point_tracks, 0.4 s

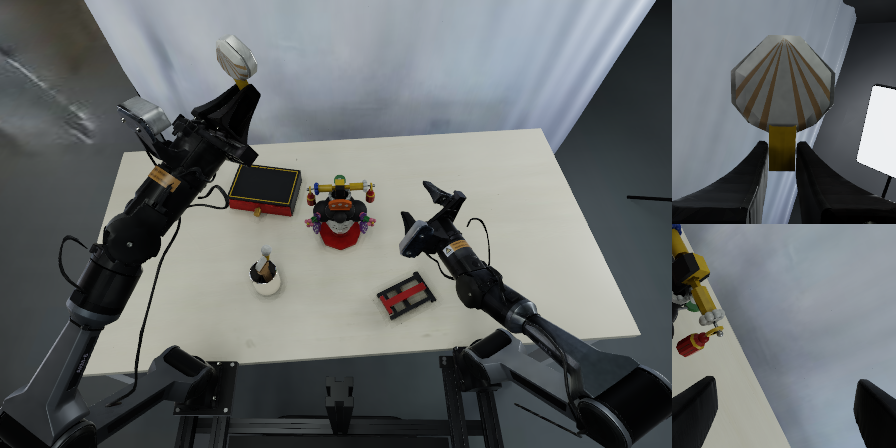R 171 -46 799, -36 -70 62, 43 -71 -55, 77. L -117 -164 485, 55 -82 14, 71 38 -60, 14. Camera 934, -1 -53 -85
0: (448.7, 243.8, 0.725)
1: (405.2, 218.6, 0.826)
2: (430.8, 184.1, 0.773)
10: (186.4, 170.5, 0.469)
11: (251.4, 97.0, 0.475)
12: (236.3, 92.3, 0.495)

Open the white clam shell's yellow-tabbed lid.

0: (448.8, 243.7, 0.725)
1: (405.3, 218.5, 0.826)
2: (430.9, 184.0, 0.773)
10: (211.9, 158.5, 0.474)
11: (282.4, 95.0, 0.488)
12: (274.6, 92.7, 0.502)
